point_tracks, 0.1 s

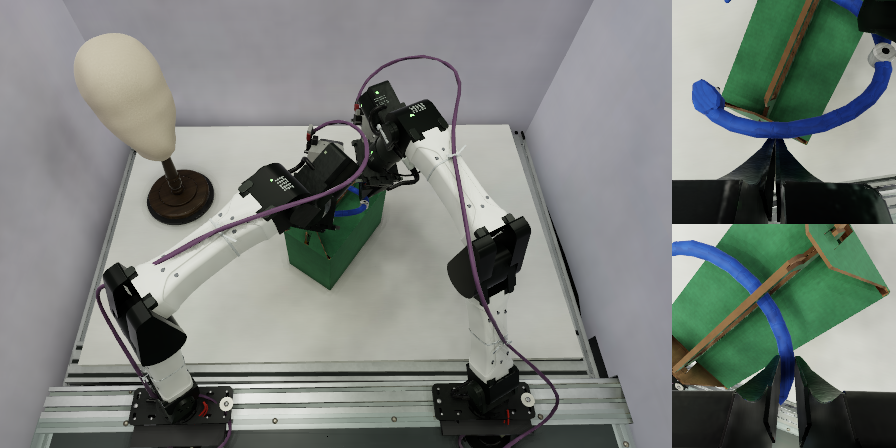R 60 -68 911, -30 25 92, 94 -9 33, 12. L -38 -11 831, 7 -12 99, 98 17 -5, 0. Camera 952, 1 -53 -85
0: (387.7, 170.7, 0.800)
1: (357.5, 192.1, 0.905)
2: (371.4, 191.1, 0.916)
10: (307.9, 226.3, 0.712)
11: (321.4, 219.4, 0.830)
12: (311.2, 217.6, 0.831)

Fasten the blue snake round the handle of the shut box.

0: (386.6, 175.6, 0.794)
1: (357.8, 200.0, 0.897)
2: (366.4, 199.1, 0.905)
10: (295.7, 212.1, 0.724)
11: (321.7, 205.4, 0.836)
12: (312.2, 202.3, 0.840)
